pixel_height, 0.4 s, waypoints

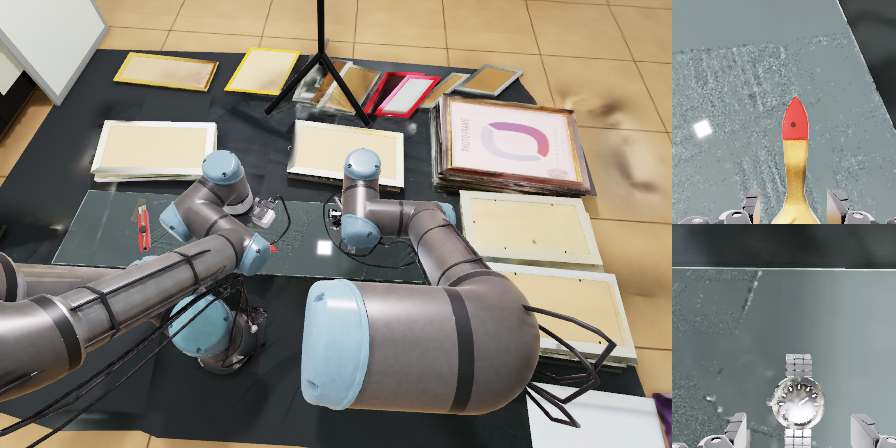R 68 894 446, 0 100 0, -100 0 4, 76. L -215 893 438, 0 100 1, -46 1 -89, 50. Camera 940, 2 89 46, 100 -2 0

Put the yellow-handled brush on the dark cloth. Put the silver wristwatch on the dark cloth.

R353237021500501500459 L253238022499500500460
